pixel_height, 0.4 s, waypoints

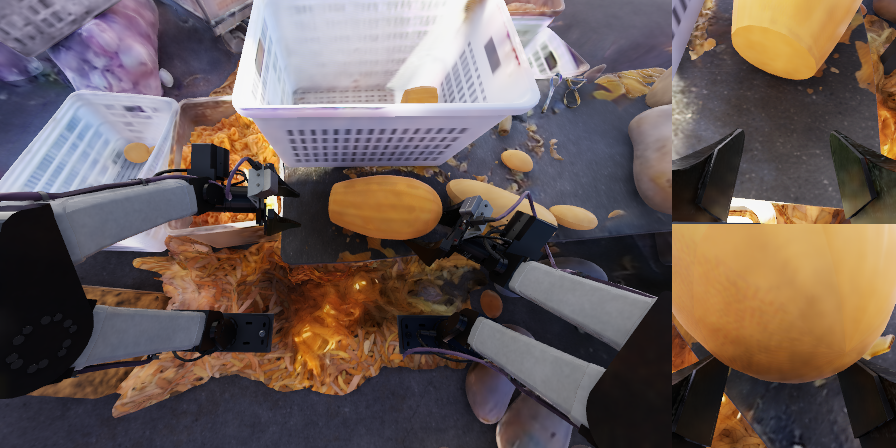R 198 501 164, -80 17 57, 59 10 80, 87. L -96 489 206, 95 31 10, 11 -2 -99, 75. Camera 564, 0 95 32, 100 0 0

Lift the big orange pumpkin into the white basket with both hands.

R418228039505502494499 L312212048501506487499
